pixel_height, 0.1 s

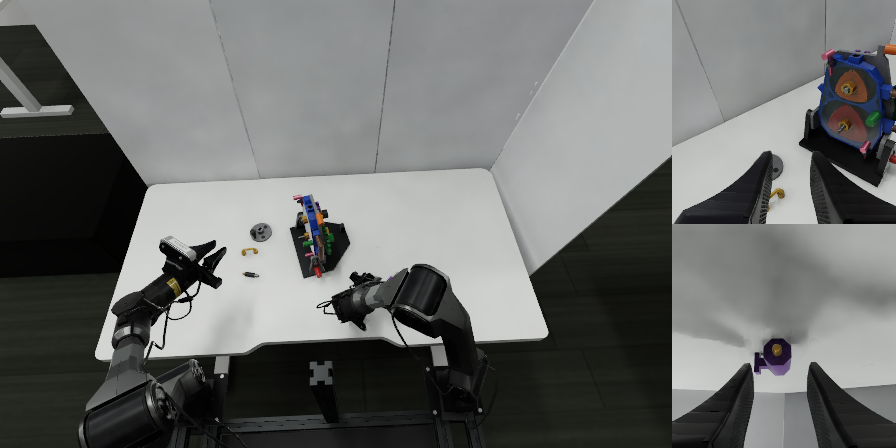R 108 939 419, 49 70 52, -73 0 68, 34. L -298 733 425, 47 32 82, 84 13 -53, 24. Camera 970, -2 83 56, 100 2 0

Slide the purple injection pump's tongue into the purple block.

R384287023499500502501 L216249237500500500501
